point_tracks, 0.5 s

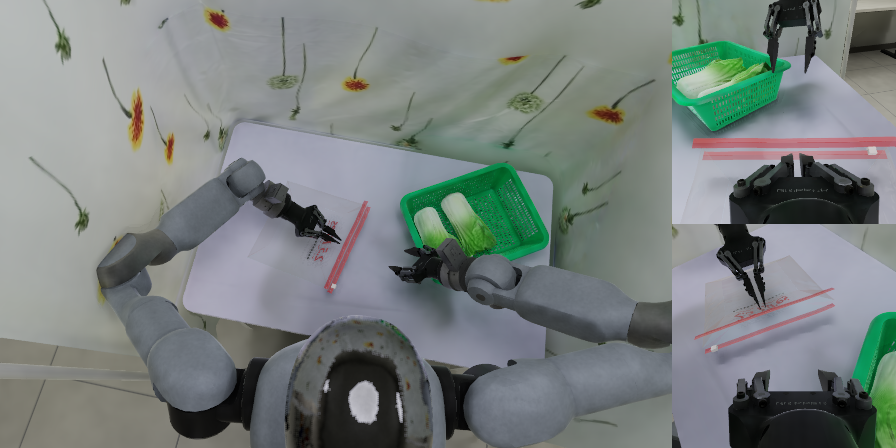R 159 89 1180, -50 -8 86, 69 -64 34, 59. L 5 43 1242, 78 50 37, -41 87 -29, 9. Camera 1280, 1 -32 -95
0: (431.0, 267.0, 1.077)
1: (388.8, 269.9, 1.167)
2: (408.7, 249.1, 1.194)
10: (301.3, 217.7, 1.197)
11: (335.7, 245.0, 1.238)
12: (340.1, 235.6, 1.246)

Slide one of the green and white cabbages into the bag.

0: (465.9, 261.8, 1.080)
1: (417.7, 260.6, 1.164)
2: (442.6, 241.1, 1.198)
10: (289.2, 214.1, 1.186)
11: (329.7, 237.3, 1.206)
12: (332.5, 230.5, 1.211)
